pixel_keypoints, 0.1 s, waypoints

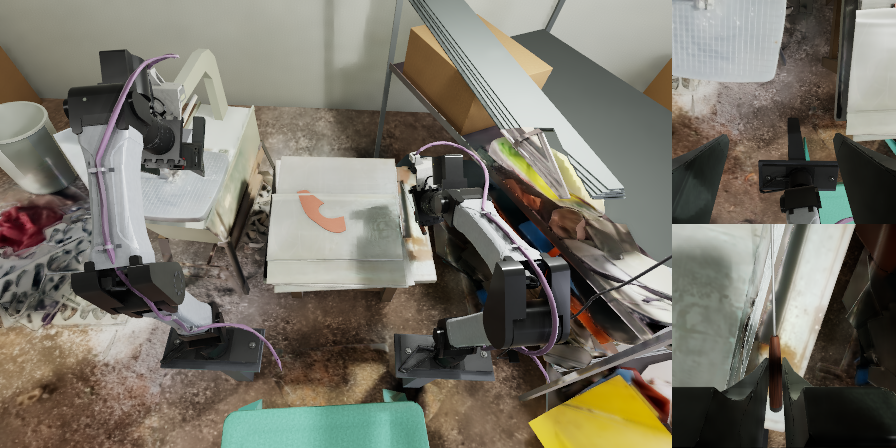R 215 -18 926, -17 -5 98, 96 -25 16, 10. L -315 -111 717, -2 3 100, 100 3 2, 87. Camera 879, 2 -51 -86

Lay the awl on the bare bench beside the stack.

R602503559582505555589503551 L315398500
